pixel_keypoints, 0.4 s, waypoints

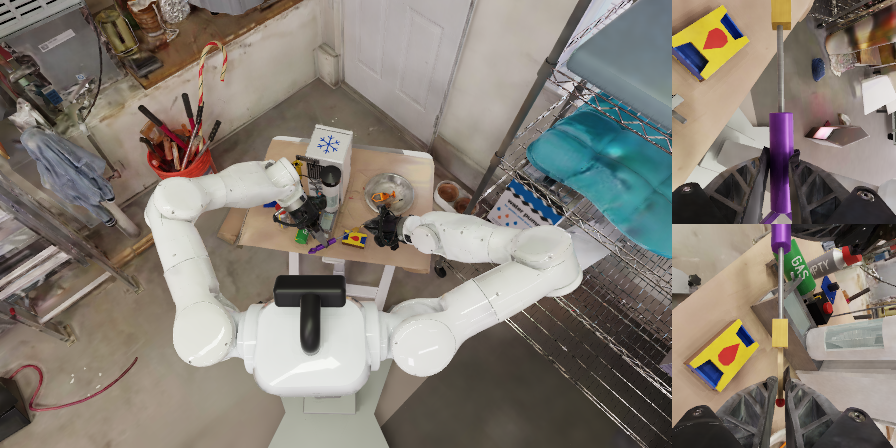R 91 4 1212, -63 -6 77, -34 -87 -35, 3. L -39 61 1181, 49 75 43, 34 29 -89, 16. Camera 1199, 0 -45 -89

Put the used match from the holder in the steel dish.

R564500505537500504536493506 L467485500488532506487528494
